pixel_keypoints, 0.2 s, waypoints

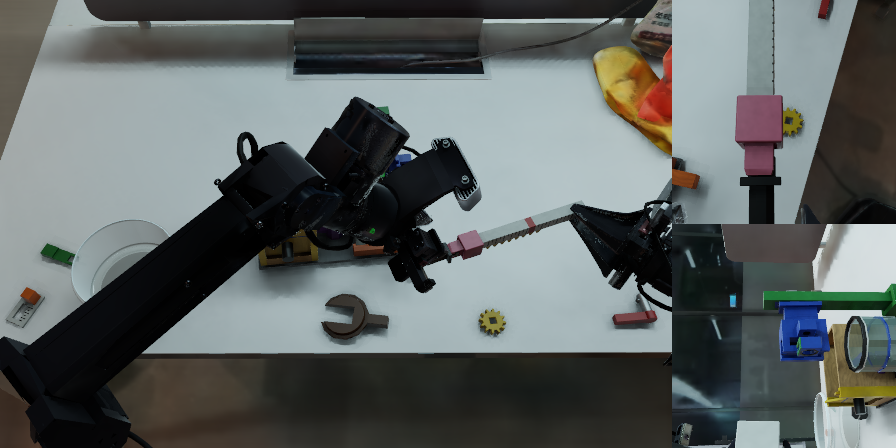R 294 -9 723, -74 -53 40, 6 55 83, 14. L 106 13 669, 66 22 71, 32 78 -54, 40. Camera 852, 0 -51 -86

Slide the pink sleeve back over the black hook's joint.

R837573500743482508738496492 L528483506612552497589484501
